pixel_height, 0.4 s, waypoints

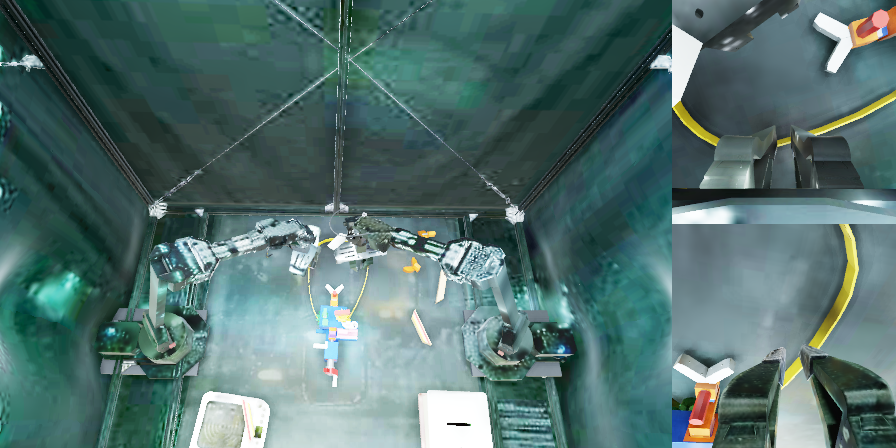R 94 1185 440, 4 99 -17, 98 0 21, 8. L -45 1183 454, 16 99 -5, -31 0 -95, 10. Camera 1231, 2 90 44, 100 -2 0

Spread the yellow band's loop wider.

R359269037500500500499 L314264035500500500499
